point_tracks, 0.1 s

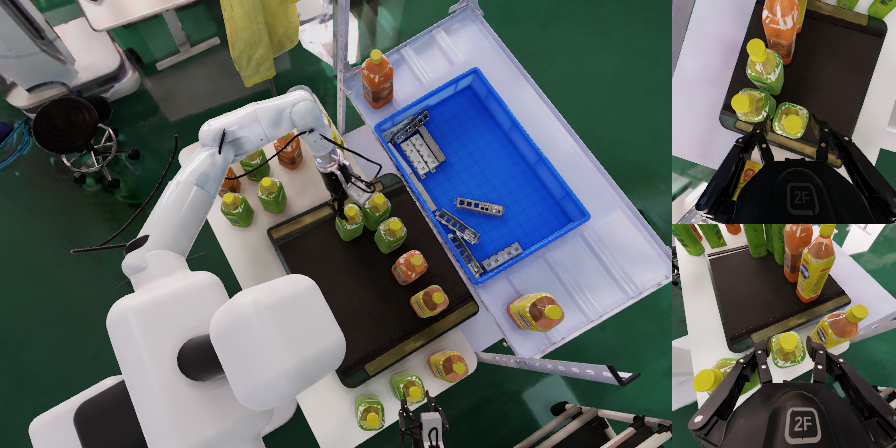R 222 474 1150, -5 -49 87, 100 -7 2, 56. L 55 -37 1254, 32 53 79, -67 71 -20, 65. Camera 1446, 0 -27 -96
0: (426.4, 435.0, 1.046)
1: (402.2, 395.8, 1.149)
2: (429.4, 393.6, 1.151)
10: (342.0, 188.3, 1.160)
11: (344.8, 221.8, 1.246)
12: (363.6, 201.9, 1.263)

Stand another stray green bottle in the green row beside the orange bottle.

0: (425.7, 431.3, 1.055)
1: (409.0, 392.2, 1.159)
2: (421.6, 391.1, 1.160)
10: (340.5, 189.2, 1.166)
11: (342.7, 222.5, 1.252)
12: (361.6, 202.7, 1.270)
